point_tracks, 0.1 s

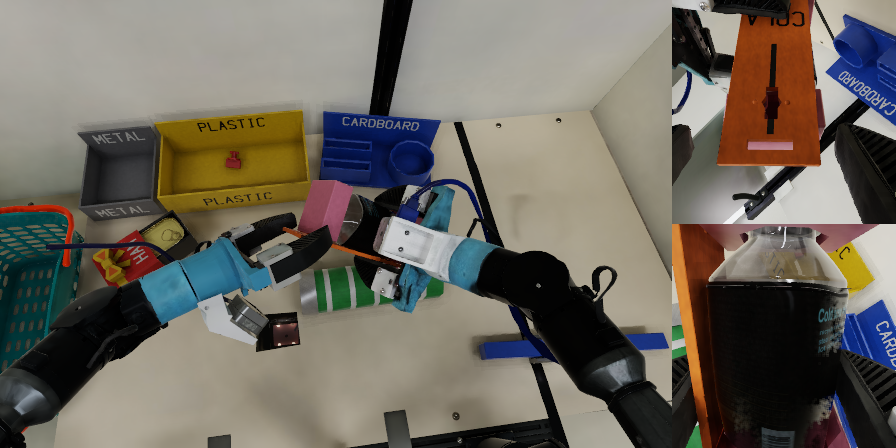R 56 12 580, -61 -21 77, 34 -94 1, 75. L -42 6 514, 81 -41 41, -51 -17 84, 91. Camera 706, 2 -42 -91
0: (440.6, 254.0, 0.488)
1: (363.0, 262.6, 0.579)
2: (385.2, 201.3, 0.580)
10: (216.4, 271.4, 0.464)
11: (286.0, 221.7, 0.560)
12: (324.2, 237.3, 0.467)

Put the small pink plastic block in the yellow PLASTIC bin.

0: (441.7, 253.3, 0.487)
1: (368.6, 248.5, 0.579)
2: (382.0, 212.8, 0.580)
10: (236.5, 259.2, 0.477)
11: (300.2, 211.0, 0.573)
12: (340.8, 224.3, 0.479)
